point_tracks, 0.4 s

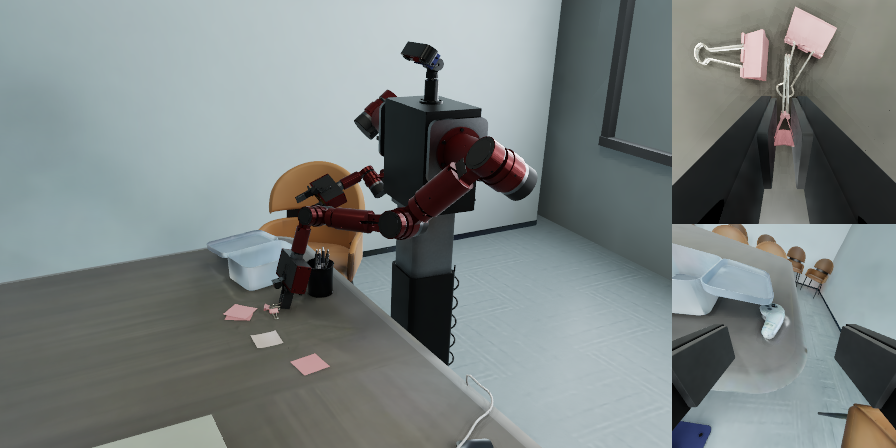R -121 -71 2383, -87 47 -16, -43 -55 71, 78. L -153 236 1897, -25 94 23, -38 -31 87, 9. Camera 890, 0 -94 -34
0: (331.7, 190.4, 2.402)
1: (309.1, 212.0, 2.348)
2: (298.9, 198.2, 2.418)
10: (294.4, 265.7, 1.869)
11: (283.4, 300.8, 1.910)
12: (286.4, 304.9, 1.884)

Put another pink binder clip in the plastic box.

10: (294.2, 261.1, 1.864)
11: (283.6, 297.0, 1.900)
12: (285.7, 299.8, 1.883)
